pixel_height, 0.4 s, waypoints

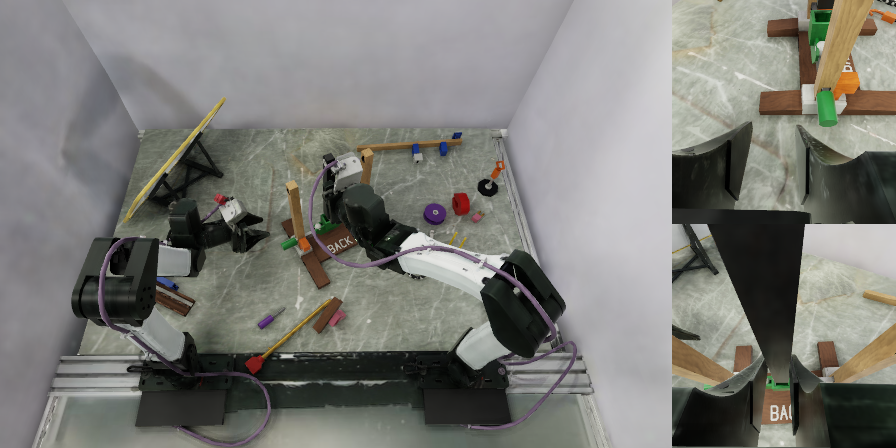R -3 760 536, -43 26 87, 90 1 44, 20. L -175 874 515, 86 19 48, 48 3 -87, 42. Camera 963, 1 86 51, 100 -1 0

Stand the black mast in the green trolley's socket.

R330197192499503500480 L261227089500500500501
